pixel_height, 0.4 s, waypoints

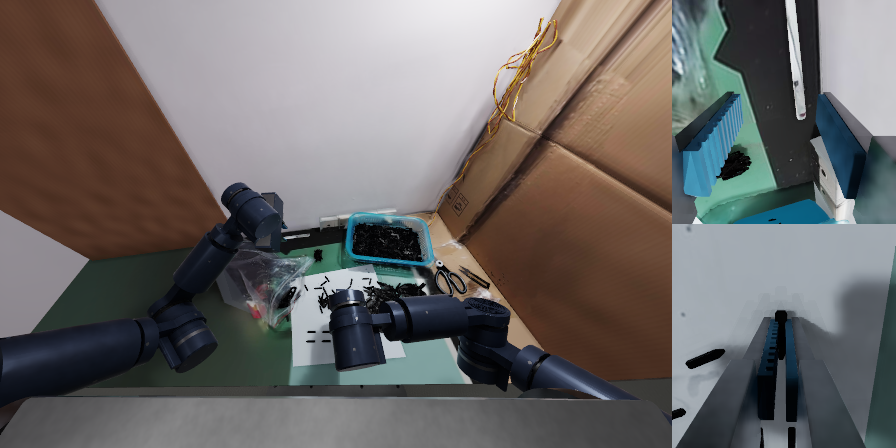R 21 680 128, 0 100 0, -1 0 -100, 4. L -180 596 434, 8 93 37, 0 -37 93, 39. Base. Head 0 51. Camera 703, 0 78 62, 100 0 0

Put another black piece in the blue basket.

R359288107509507504496 L284234107500500500501 B500500500 E500500
